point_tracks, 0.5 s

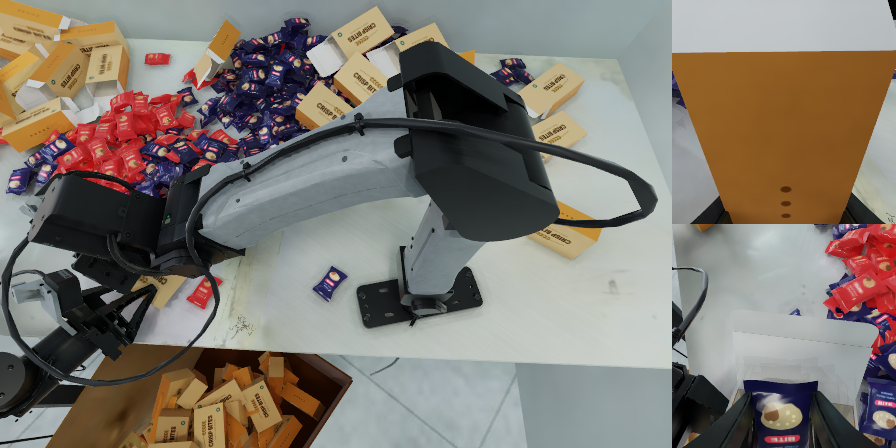R -309 28 483, -75 6 66, 35 -81 47, 29. L -295 96 542, 55 -61 56, 81 24 -54, 40. Camera 599, 0 -43 -90
0: (139.8, 243.5, 0.404)
1: (92.6, 261.0, 0.472)
2: (116.3, 230.3, 0.495)
10: (60.7, 353.5, 0.475)
11: (149.9, 295.1, 0.526)
12: (129.2, 281.7, 0.558)

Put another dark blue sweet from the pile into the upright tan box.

0: (138.7, 243.8, 0.405)
1: (91.6, 259.3, 0.472)
2: (112.8, 232.5, 0.493)
10: (60.7, 353.5, 0.475)
11: (149.6, 294.8, 0.526)
12: (129.5, 281.9, 0.558)
